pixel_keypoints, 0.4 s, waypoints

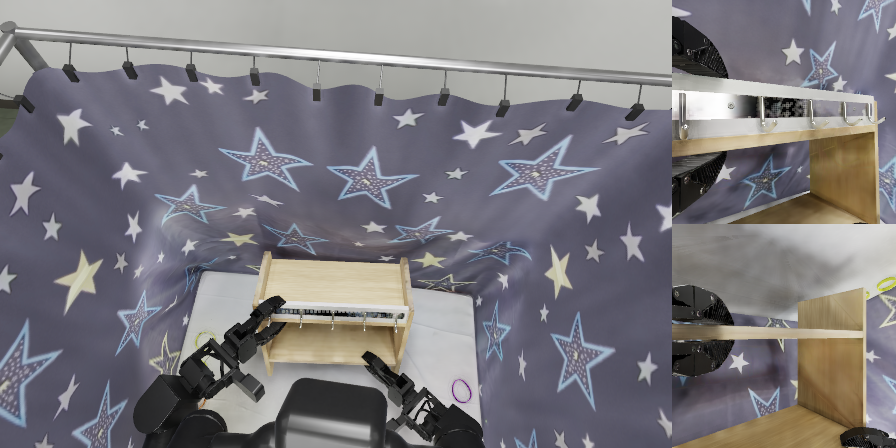R 91 399 1170, -69 -51 52, 1 -73 -69, 15. L -136 216 997, 68 -50 55, -4 72 70, 76. Camera 1406, 2 -45 -89

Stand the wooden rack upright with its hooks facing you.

R558724550529681534530678541 L412679527449635502447622525
